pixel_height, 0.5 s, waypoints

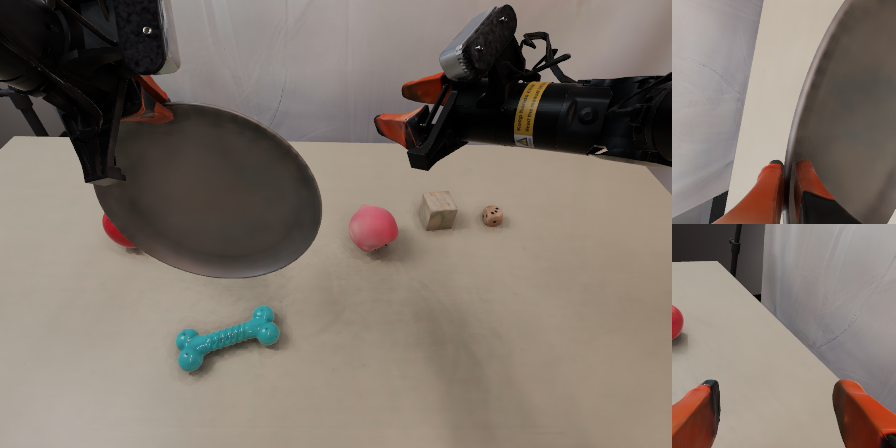R 79 218 403, -72 29 63, 60 -21 78, 62. L -168 187 337, 23 71 67, 17 64 -75, 3. Camera 499, 1 71 70, 100 -2 0

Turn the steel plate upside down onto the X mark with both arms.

R373157270490467503500 L152086330508500497497
